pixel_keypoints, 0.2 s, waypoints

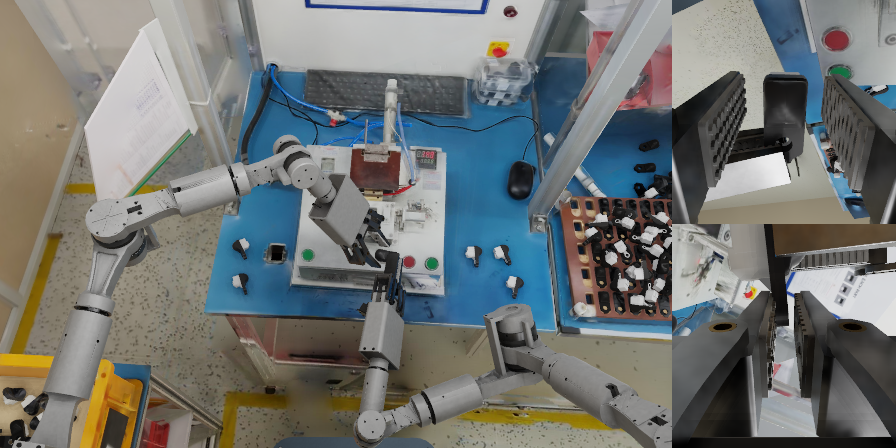R 114 76 1130, 19 -85 49, -43 -52 -74, 9. L 83 56 1151, 49 54 68, 40 -84 38, 39. Camera 1302, -2 -45 -89

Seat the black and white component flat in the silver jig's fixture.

R549644500561563498556554502 L513492500546526499537557502
